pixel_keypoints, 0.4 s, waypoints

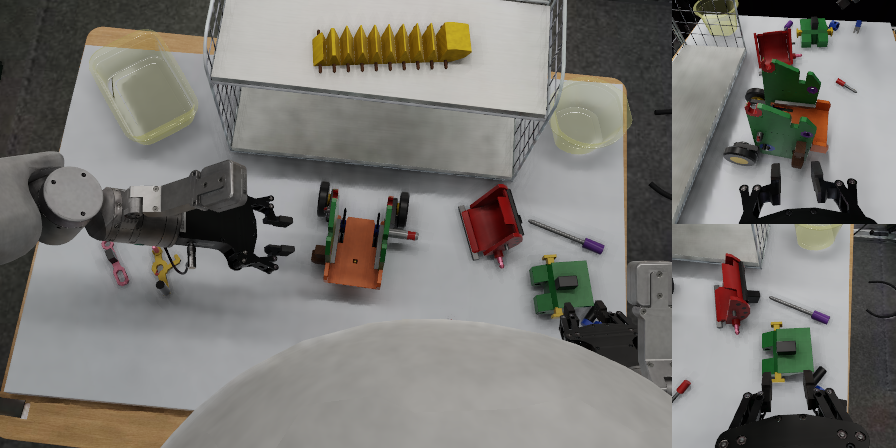R 293 106 938, -7 -45 89, 100 -7 5, 30. L -67 14 958, 83 11 54, 9 94 -33, 29. Camera 1021, 0 -32 -95

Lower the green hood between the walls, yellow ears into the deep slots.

R788726506726635506771631506 L370511578455573563461513560
